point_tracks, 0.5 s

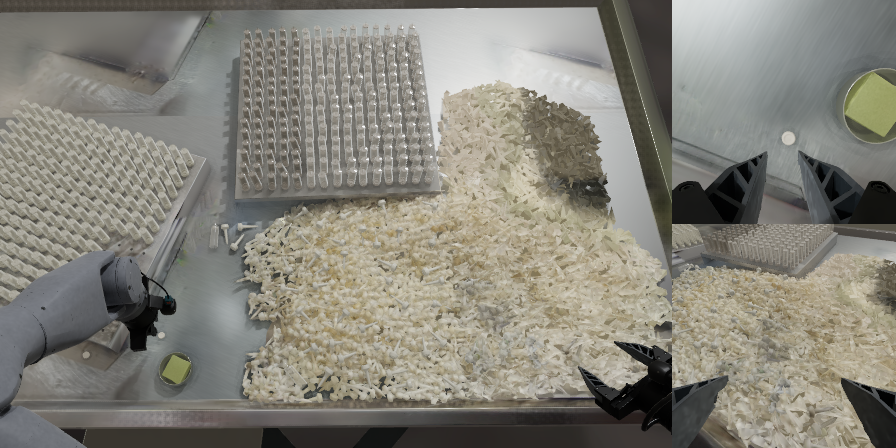R 452 228 940, -43 -38 82, 86 -44 25, 82. L -373 207 1122, 2 43 90, 12 89 -43, 23. Camera 1157, -1 -42 -91
0: (667.1, 403.5, 0.841)
1: (579.5, 373.5, 0.927)
2: (624.2, 343.3, 0.953)
10: (131.5, 308.8, 1.014)
11: (151.9, 336.5, 1.113)
12: (152.4, 316.1, 1.132)

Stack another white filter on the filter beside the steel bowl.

10: (93.6, 251.6, 1.013)
11: (114.7, 283.6, 1.113)
12: (119.7, 263.7, 1.130)
